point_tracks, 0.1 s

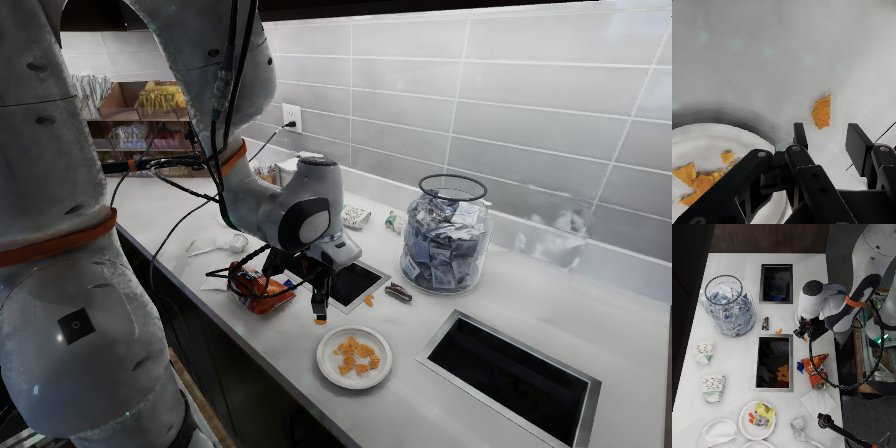R -30 190 733, 0 87 50, 8 -50 86, 35. Camera 574, -1 -87 -50
0: (321.3, 266.0, 0.674)
1: (321.1, 318.6, 0.709)
2: (324.0, 300.6, 0.757)

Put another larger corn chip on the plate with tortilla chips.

0: (320.1, 266.2, 0.672)
1: (320.3, 318.9, 0.708)
2: (323.4, 300.8, 0.756)
